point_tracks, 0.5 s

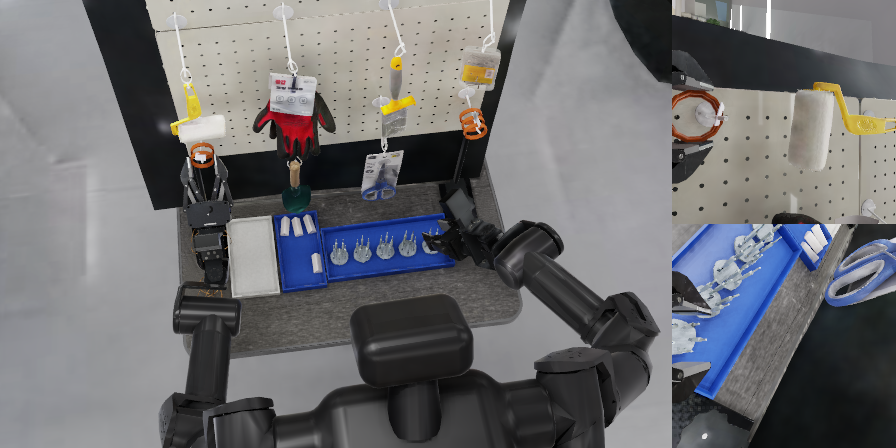R 221 19 1878, -48 -14 87, 74 -60 31, 43. L -253 -117 1610, -12 -99 -6, 99 -12 6, 44. Camera 1761, 0 -46 -89
0: (468.8, 241.0, 1.774)
1: (425.6, 241.2, 1.869)
2: (445.7, 223.9, 1.888)
10: (210.7, 225.1, 1.617)
11: (219.6, 160.5, 1.612)
12: (186.1, 164.4, 1.608)

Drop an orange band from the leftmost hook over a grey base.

0: (476.7, 242.8, 1.750)
1: (432.6, 242.8, 1.845)
2: (453.0, 225.3, 1.864)
10: (210.6, 224.0, 1.611)
11: (208.0, 160.5, 1.605)
12: (197.4, 161.8, 1.604)
